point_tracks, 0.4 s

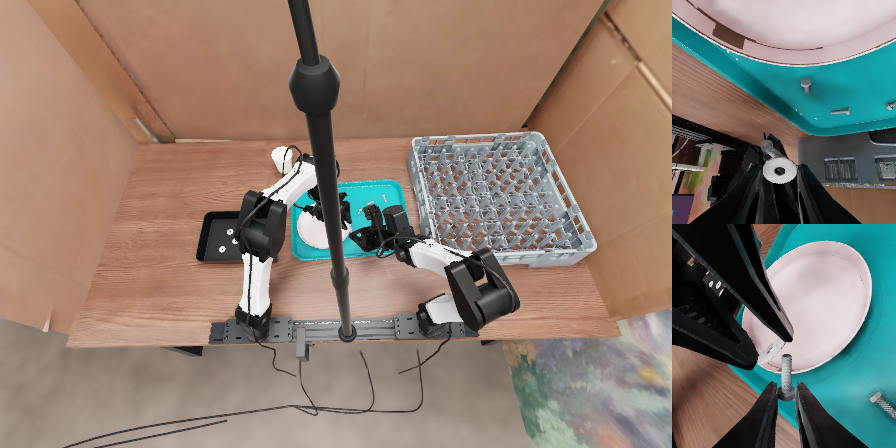R 56 37 1003, -72 -5 69, 68 -16 71, 10. L 32 1 995, 55 65 52, 47 -76 45, 20. Camera 989, -2 -49 -87
0: (385.3, 238.8, 0.921)
1: (350.6, 236.5, 0.992)
2: (356.7, 234.7, 1.014)
10: (324.5, 197.6, 0.933)
11: (349.2, 219.4, 1.004)
12: (343.4, 229.2, 0.986)

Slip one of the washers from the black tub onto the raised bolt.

0: (384.8, 238.1, 0.920)
1: (350.9, 235.5, 0.994)
2: (354.9, 234.3, 1.009)
10: (324.4, 197.3, 0.932)
11: (348.3, 220.6, 1.001)
12: (344.1, 227.7, 0.988)
